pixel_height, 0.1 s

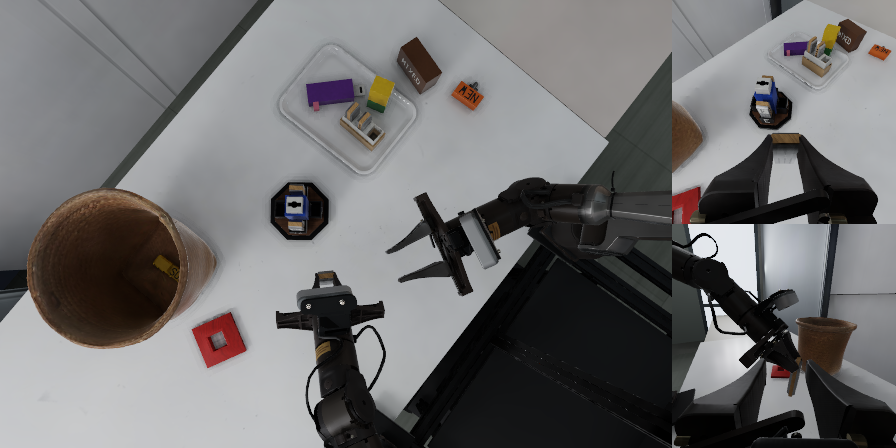R 100 665 -11, -91 -1 -42, -42 0 91, 41. L -16 725 -41, -12 69 71, 99 8 9, 26. Camera 938, 0 100 7, 100 0 0

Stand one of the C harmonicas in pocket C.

R402265256526497501501 L336284220495522510474
